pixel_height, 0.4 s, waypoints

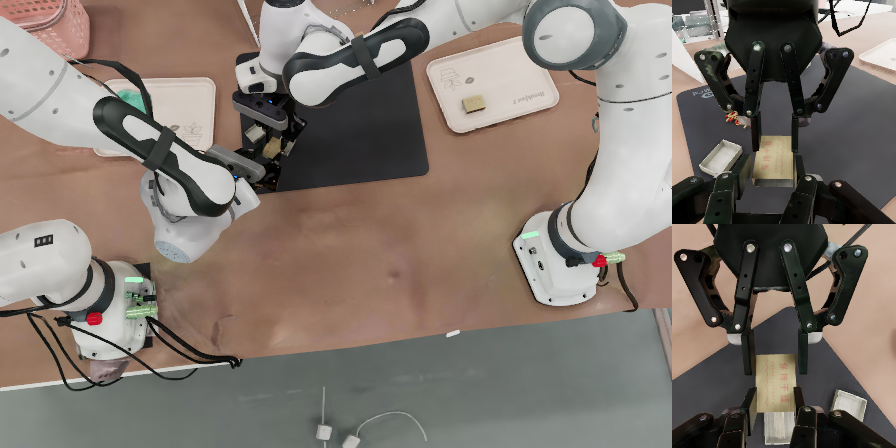R -152 958 448, -17 93 -34, -89 0 45, 37. L -169 958 416, 39 50 77, 89 0 -45, 44. Camera 1040, -1 97 25, 100 1 0

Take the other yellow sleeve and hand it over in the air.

R276141082500499500499 L269154082499499500493
